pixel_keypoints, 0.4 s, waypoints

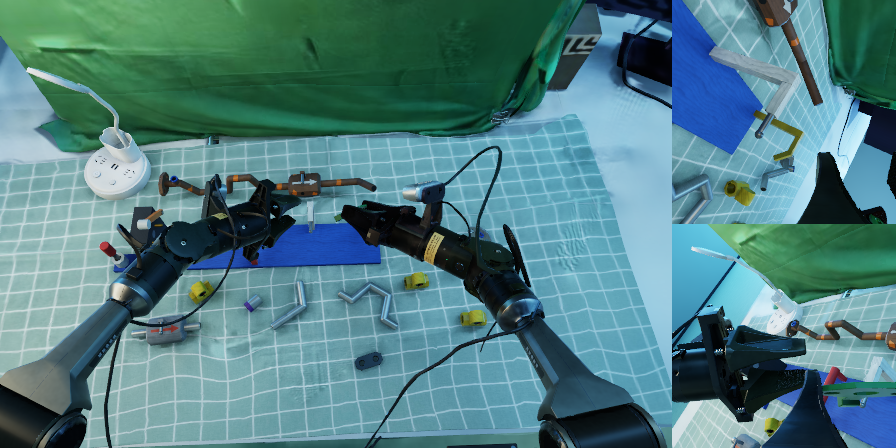R 37 -22 754, -79 -40 46, 55 -15 82, 52. L -80 -23 793, 62 -26 74, 28 -81 -52, 35. Camera 902, 2 -43 -90

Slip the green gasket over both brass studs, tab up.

R588526500513483507532477493 L408523473468471473473516452
